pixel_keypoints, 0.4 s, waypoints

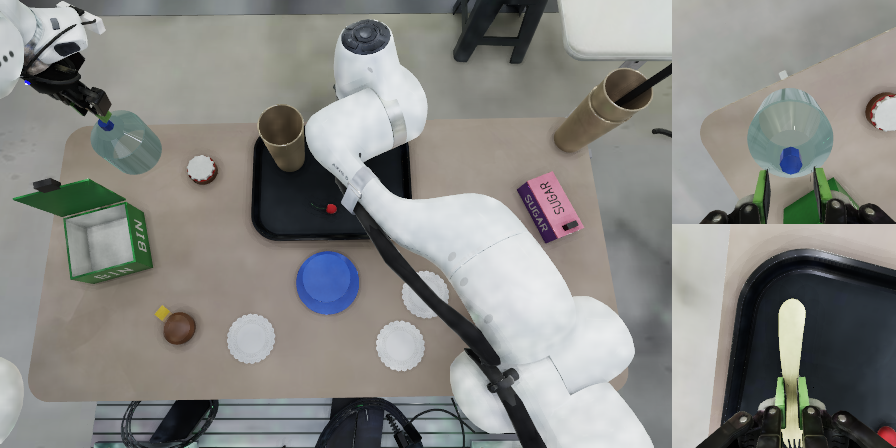R 44 -171 899, 2 26 97, 28 93 -25, 13. L -458 -211 783, 0 26 97, 94 34 -9, 42. Camera 875, -1 -25 -97

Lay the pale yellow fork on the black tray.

R523352538520385531522397535 L217276499272340499246327499
